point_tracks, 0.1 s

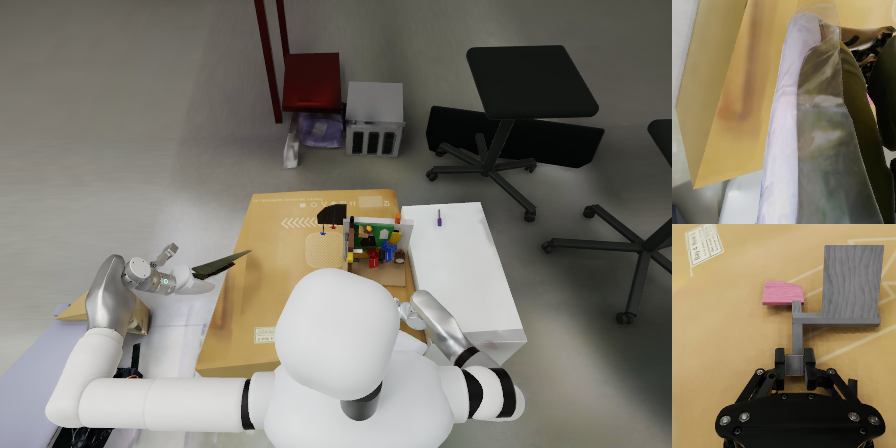R 27 289 1338, -85 13 52, 31 -67 68, 17. L -390 210 1240, 48 31 82, 82 -48 -30, 70. Camera 1250, -1 -56 -83
0: (377.6, 312.3, 1.276)
1: (342.7, 317.8, 1.325)
2: (346.1, 308.6, 1.350)
10: (174.2, 286.8, 1.142)
11: (217.3, 287.4, 1.227)
12: (195.5, 300.4, 1.254)

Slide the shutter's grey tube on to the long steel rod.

0: (377.6, 311.5, 1.274)
1: (343.4, 314.9, 1.329)
2: (345.3, 309.9, 1.343)
10: (174.1, 286.8, 1.142)
11: (217.3, 287.4, 1.227)
12: (195.4, 300.4, 1.254)
